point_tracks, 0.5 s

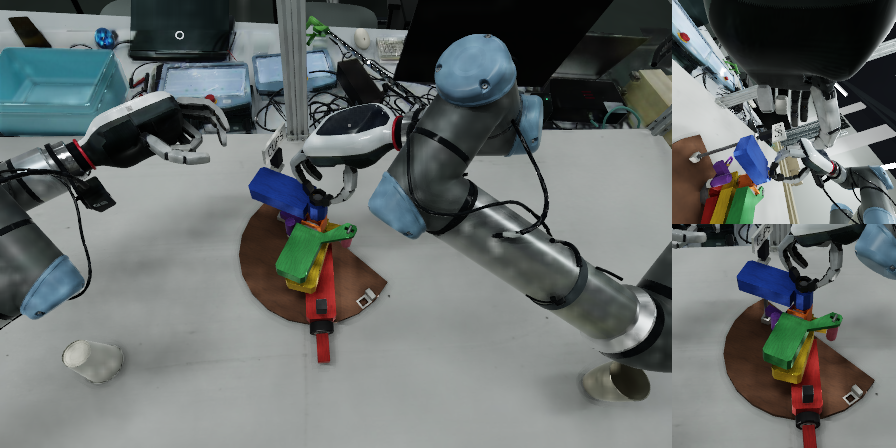R -28 -72 709, -35 78 52, -80 -53 26, 65, tips -29 98 197, -28 176 197, -52 159 185, -19 106 114, -62 116 85. L -211 -140 624, 91 7 -42, -31 77 -55, 59, tips -66 -93 182, -64 -171 185, -84 -159 173, -37 -102 119, -79 -117 77. Camera 844, 5 -50 -86
0: (344.2, 128.7, 0.647)
1: (339.5, 197.5, 0.698)
2: (304.3, 175.0, 0.720)
3: (-0.029, 0.098, 0.197)
4: (-0.028, 0.176, 0.197)
5: (-0.052, 0.159, 0.185)
6: (-0.019, 0.106, 0.114)
7: (-0.062, 0.116, 0.085)
10: (159.5, 142.6, 0.674)
11: (198.0, 156.6, 0.602)
12: (221.5, 126.0, 0.645)
13: (-0.066, -0.093, 0.182)
14: (-0.064, -0.171, 0.185)
15: (-0.084, -0.159, 0.173)
16: (-0.037, -0.102, 0.119)
17: (-0.079, -0.117, 0.077)

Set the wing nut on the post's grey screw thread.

0: (353.3, 137.2, 0.641)
1: (328.4, 195.3, 0.702)
2: (317.0, 181.7, 0.716)
3: (-0.029, 0.097, 0.197)
6: (-0.018, 0.106, 0.114)
10: (159.5, 142.4, 0.674)
11: (197.7, 156.9, 0.601)
12: (221.7, 125.7, 0.646)
13: (-0.066, -0.094, 0.181)
14: (-0.064, -0.170, 0.185)
